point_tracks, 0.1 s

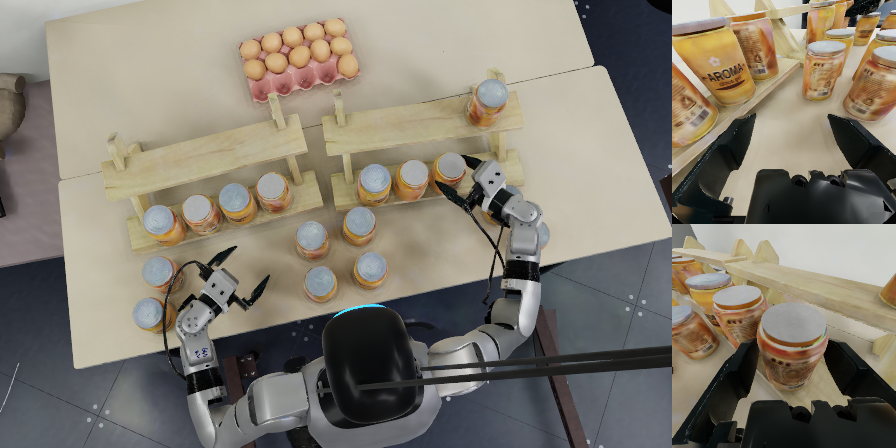R 223 -102 1227, -74 -53 42, 64 -74 19, 64. L -169 79 1230, 60 -65 47, 76 65 -6, 82. Camera 1270, 0 -24 -97
0: (503.5, 203.4, 1.178)
1: (437.8, 187.3, 1.220)
2: (463.9, 155.8, 1.235)
10: (206.1, 308.9, 1.174)
11: (268.7, 282.1, 1.226)
12: (229.5, 247.7, 1.233)

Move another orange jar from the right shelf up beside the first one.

0: (508.3, 197.3, 1.138)
1: (446.6, 173.1, 1.183)
2: (460.0, 156.5, 1.191)
